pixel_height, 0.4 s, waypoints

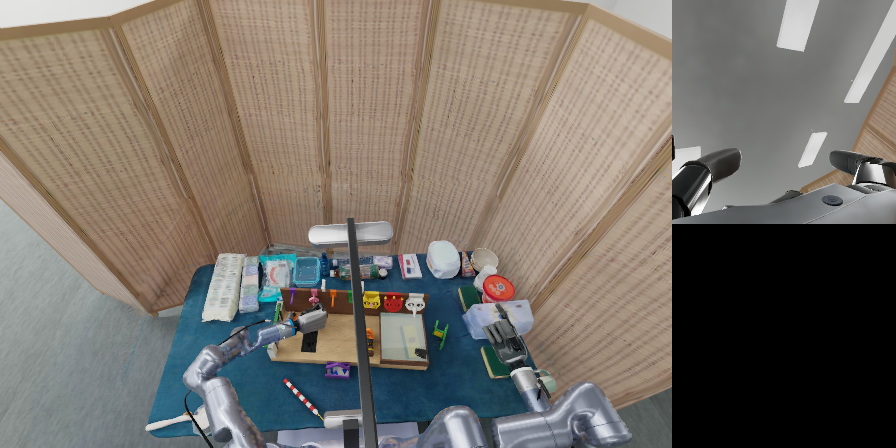R 454 861 444, -22 -85 49, 23 44 87, 69, tips -16 85 133, -23 146 135, -28 81 85, -45 82 78, -63 85 73. L -106 1123 609, -4 61 79, 99 10 -2, 17, tips -6 94 116, 14 116 145, 16 84 79, 34 90 74, 51 88 66. Camera 1252, -2 73 69, 100 2 0

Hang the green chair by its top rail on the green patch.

R501318382509492471504t500500500i500498500 L307316150494486489507t500500500i500500500
